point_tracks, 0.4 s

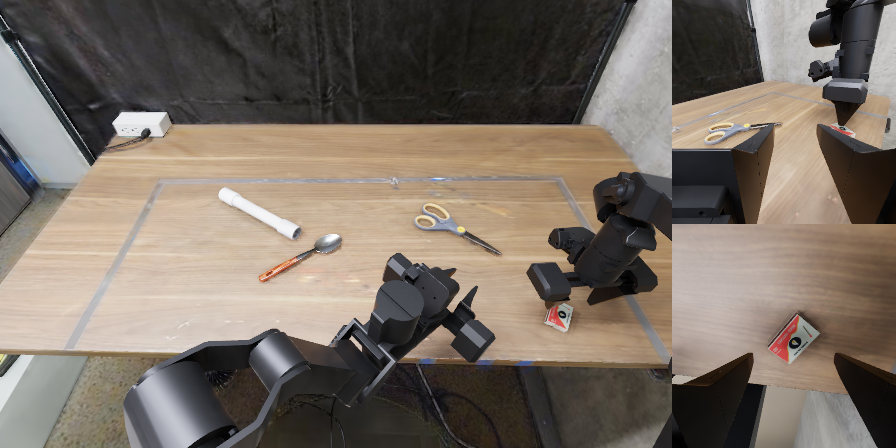R 413 137 651, 0 71 71, 99 -8 7, 75. L 202 95 601, 77 -40 50, 64 59 -50, 39. Camera 632, -2 -68 -73
0: (606.4, 258.2, 0.566)
1: (545.6, 304.5, 0.648)
2: (596.9, 299.7, 0.655)
10: (411.9, 322.3, 0.541)
11: (476.4, 295.1, 0.586)
12: (446.8, 270.7, 0.616)

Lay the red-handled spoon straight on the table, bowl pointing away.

0: (606.4, 258.2, 0.566)
1: (545.5, 304.5, 0.648)
2: (596.9, 299.6, 0.655)
10: (402.2, 295.4, 0.577)
11: (456.2, 277.7, 0.640)
12: (429.9, 255.1, 0.666)
